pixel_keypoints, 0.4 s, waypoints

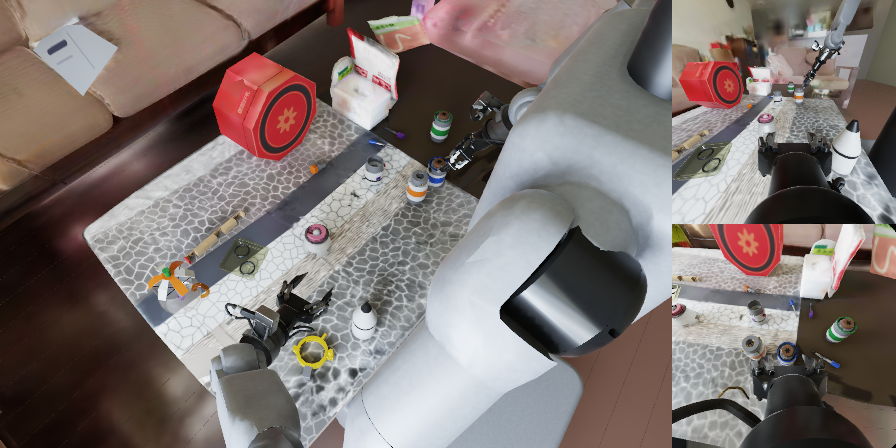R 309 -174 1222, -43 28 86, 55 -68 49, 80. L -40 134 1008, 46 -44 77, 87 41 -29, 70. Camera 992, 0 -58 -82

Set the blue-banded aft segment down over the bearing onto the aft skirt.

R629390534594430534608401529 L455632500499598501467574499
